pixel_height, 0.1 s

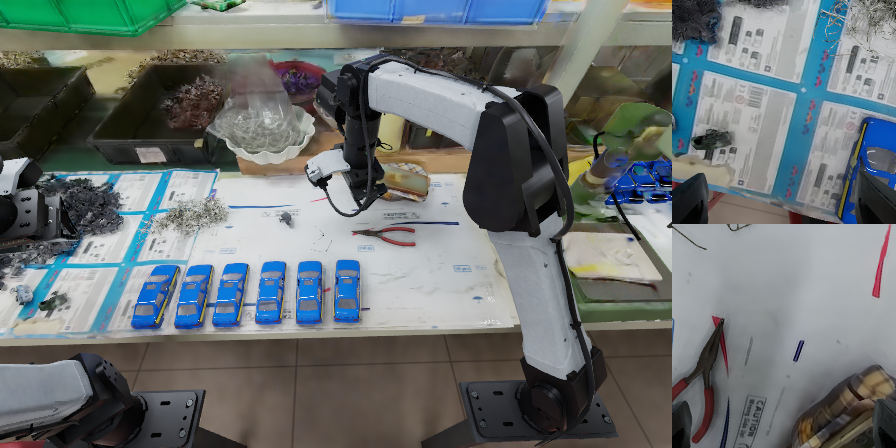R 41 454 472, -2 100 9, -34 -10 94, 90. L -455 389 293, -9 94 33, 96 0 29, 73. Camera 549, 0 77 64, 100 0 0

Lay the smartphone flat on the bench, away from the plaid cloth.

R383172106500545516502 L045239160500500500501
